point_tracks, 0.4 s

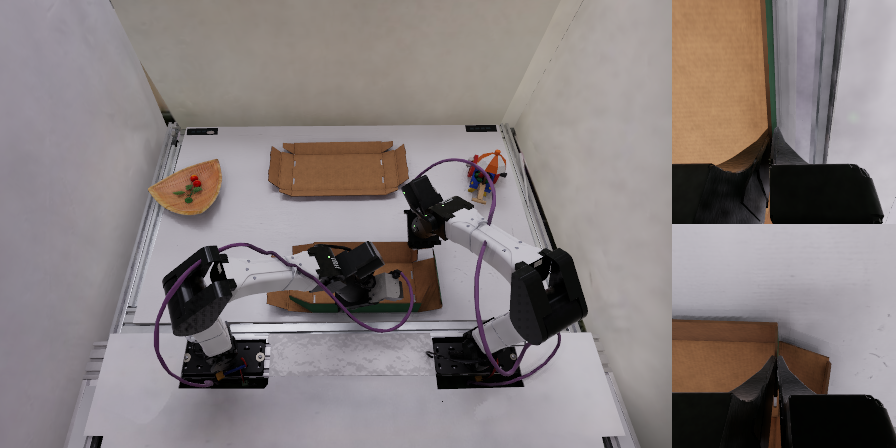R 211 54 981, -1 13 99, 100 -2 1, 2. L 48 204 928, 44 49 75, 0 83 -55, 2. Camera 937, -1 -51 -86
0: (427.2, 240.3, 0.862)
1: (411.4, 244.3, 0.981)
2: (419.9, 244.2, 0.981)
10: (333.7, 288.1, 0.838)
11: (355.2, 309.9, 0.922)
12: (355.0, 301.3, 0.934)

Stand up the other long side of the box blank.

0: (425.9, 254.7, 0.852)
1: (409.8, 246.9, 0.971)
2: (417.4, 246.8, 0.972)
10: (333.8, 287.3, 0.839)
11: (355.2, 306.3, 0.927)
12: (354.9, 298.6, 0.937)
